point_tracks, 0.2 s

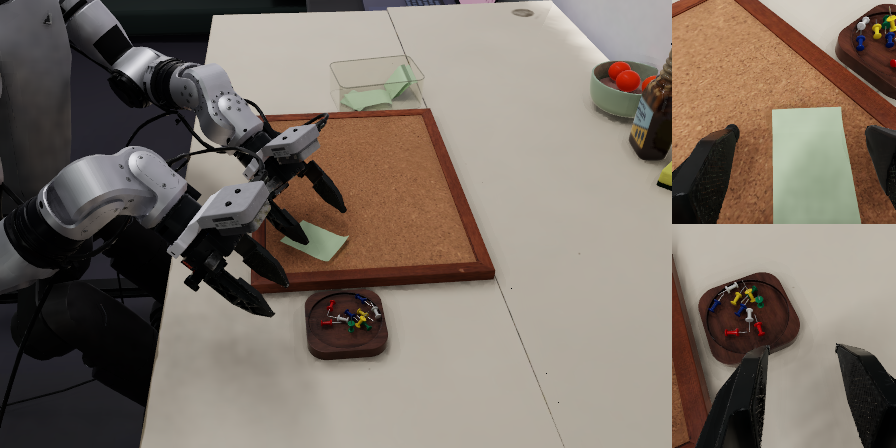R -66 71 642, 74 63 22, -30 60 -74, 39. L -19 -4 789, 68 73 1, -57 54 -62, 73. Camera 549, 0 -77 -64
0: (178.4, 218.9, 0.616)
1: (282.2, 274.1, 0.664)
2: (260.5, 313.7, 0.620)
10: (256.1, 150.8, 0.788)
11: (298.4, 241.1, 0.761)
12: (341.6, 201.9, 0.818)

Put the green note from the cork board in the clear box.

0: (178.4, 218.8, 0.616)
1: (282.5, 273.7, 0.664)
2: (260.2, 314.1, 0.619)
10: (260.5, 160.6, 0.786)
11: (305.3, 249.9, 0.761)
12: (345.0, 211.8, 0.817)
